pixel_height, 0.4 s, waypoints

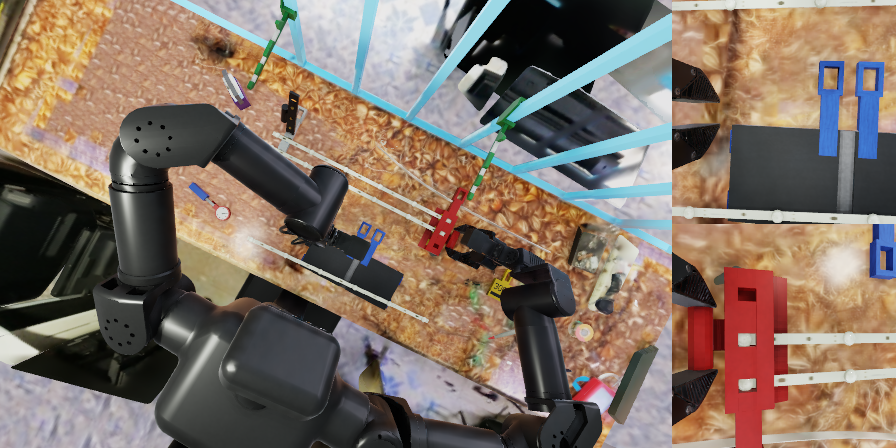R 357 981 -67, -31 94 16, 45 0 89, 56. L -44 906 -21, 0 100 1, -43 1 -90, 19. Camera 996, 0 100 -2, 100 0 0

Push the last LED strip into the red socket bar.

R454240015500500500458 L309261065500499501501
